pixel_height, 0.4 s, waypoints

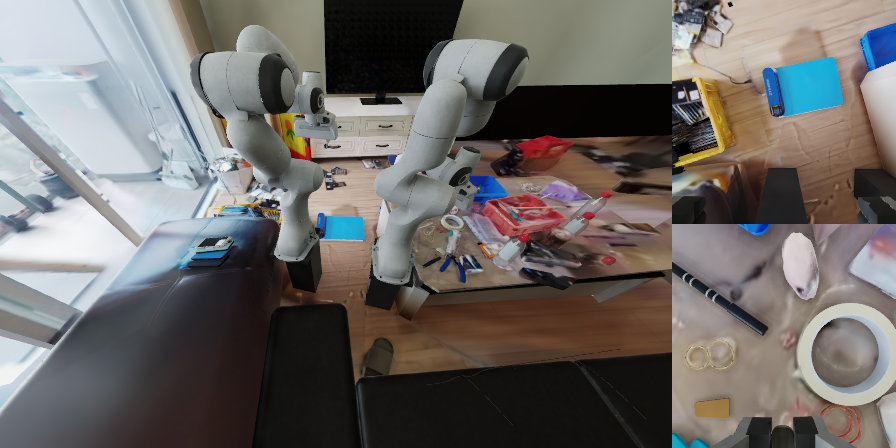R 527 661 778, 0 100 1, 59 1 -81, 11. L -90 453 971, 0 100 -3, 97 0 -23, 78. Camera 760, 0 72 70, 100 0 0

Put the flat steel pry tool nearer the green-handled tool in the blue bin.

R462188139499488501489
